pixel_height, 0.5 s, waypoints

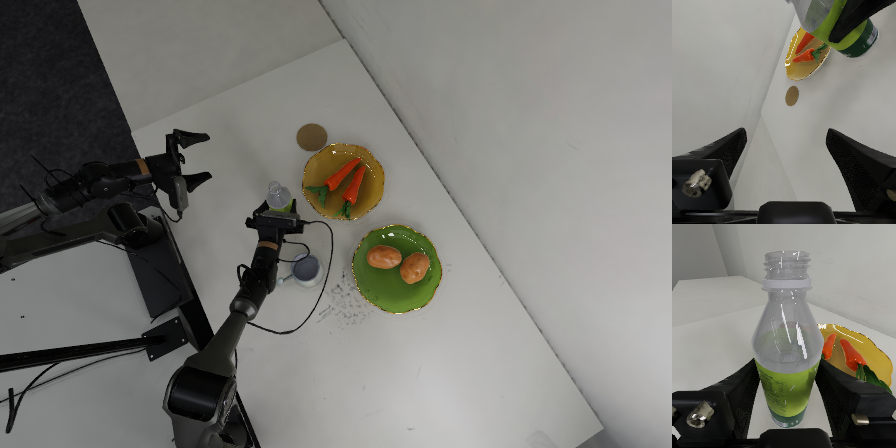R -146 814 279, 12 33 94, 99 -3 -12, 62. L -325 737 371, 73 49 48, -19 82 -54, 100. Camera 955, 0 96 26, 100 0 0

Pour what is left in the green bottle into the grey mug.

R282199127512498502459 L206158215499500501500
